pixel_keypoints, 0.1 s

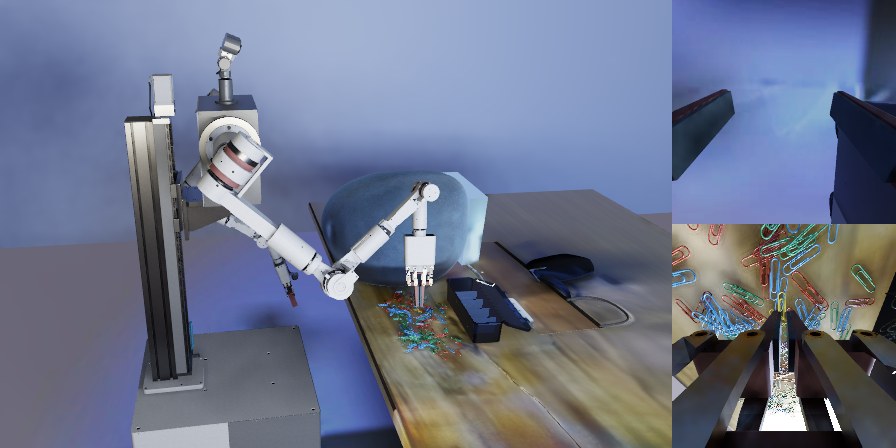R 234 218 1865, 1 99 16, 100 -1 2, 5. L -169 313 2667, 30 88 38, 18 34 -92, 78. Base. Camera 873, 0 -94 -34

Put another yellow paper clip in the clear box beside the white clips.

R583553500579615501585615500 L449578500 B500500500
